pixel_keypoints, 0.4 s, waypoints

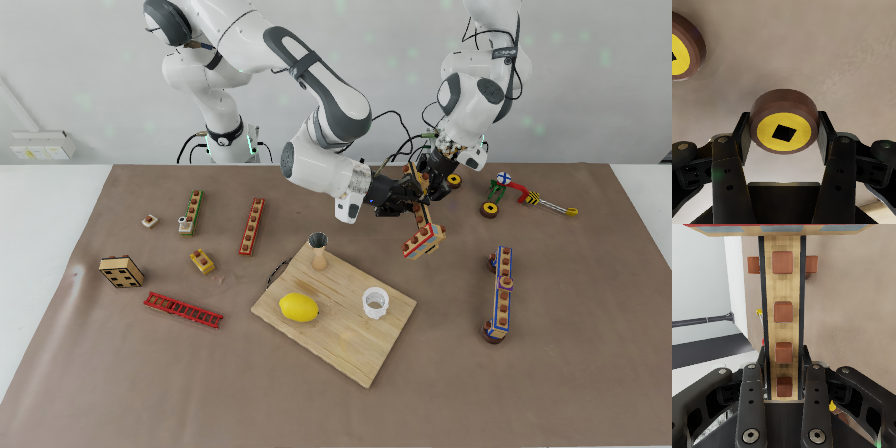R 199 -45 921, 86 24 44, -50 54 68, 32. L 239 -85 1102, -29 60 74, 28 80 -54, 52. Camera 897, 1 -59 -81

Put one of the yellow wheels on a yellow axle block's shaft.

R542450500586468512581475489 L635322402611387415605374397
